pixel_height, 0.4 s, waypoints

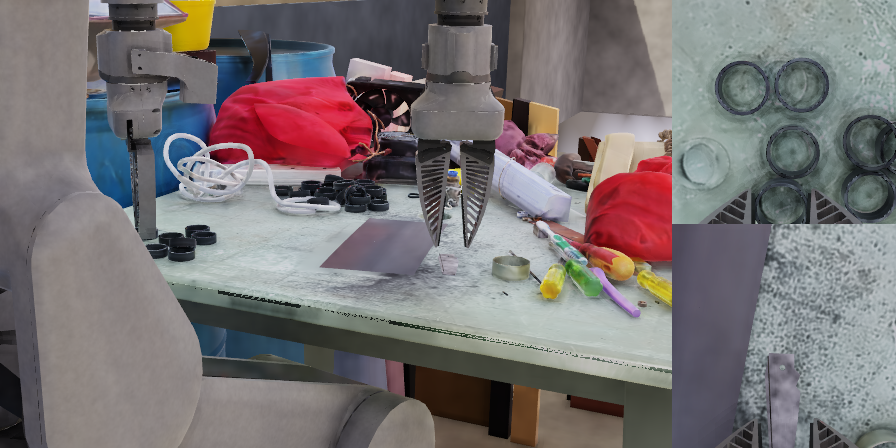R 137 289 1078, 0 100 1, 100 0 -6, 27. L -235 302 1160, 1 100 1, 31 0 -95, 29. Camera 329, 0 25 97, 100 -1 0

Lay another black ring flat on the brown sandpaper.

R473195090508500500511 L144208048500500500493
